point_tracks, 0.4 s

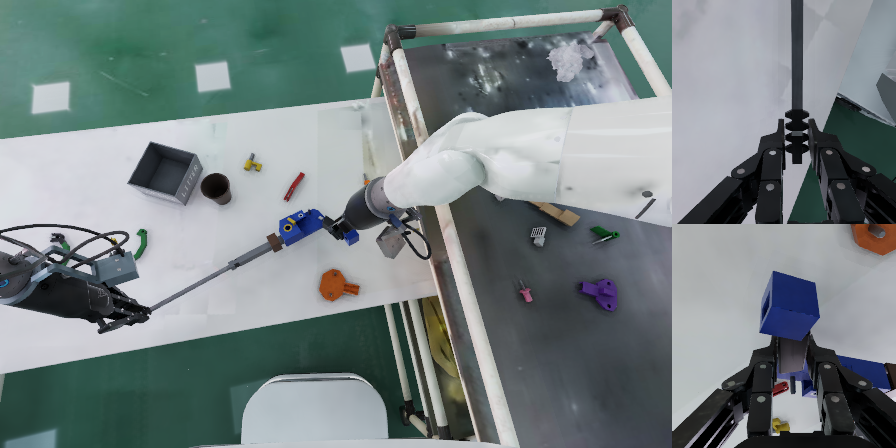R -3 7 771, -35 21 91, -63 67 -39, 23. L -412 191 690, 22 45 87, 52 70 -49, 18. Camera 809, 5 -32 -95
0: (355.4, 214.9, 0.661)
1: (340.5, 220.9, 0.779)
2: (329.2, 233.1, 0.763)
10: (91.3, 300.7, 0.586)
11: (142.8, 322.3, 0.680)
12: (138.7, 307.0, 0.699)

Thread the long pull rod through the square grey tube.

0: (355.5, 214.9, 0.661)
1: (337.6, 224.0, 0.775)
2: (332.3, 229.8, 0.767)
10: (97.5, 297.6, 0.588)
11: (146.9, 315.8, 0.687)
12: (144.7, 307.9, 0.697)
